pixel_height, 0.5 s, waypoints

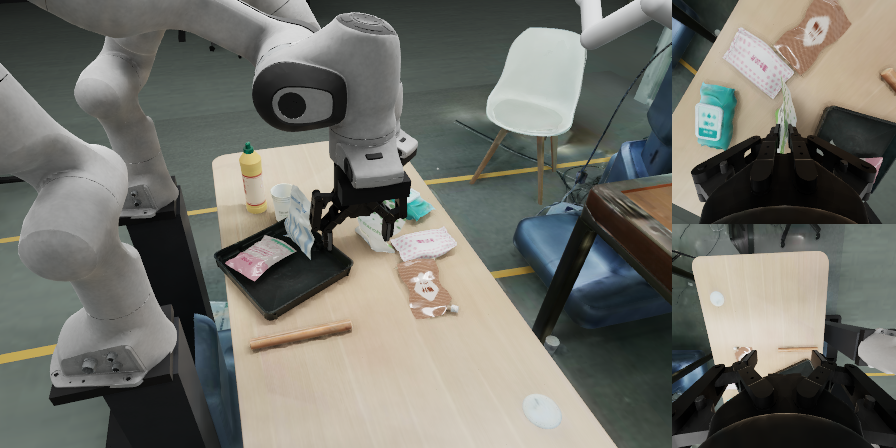R 34 491 562, 0 100 0, -97 0 -22, 85. L 109 739 1021, 0 100 0, -57 0 -82, 12. Camera 909, 0 63 77, 100 0 0

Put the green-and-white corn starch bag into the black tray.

R358240418500500500500 L376186221500512500489
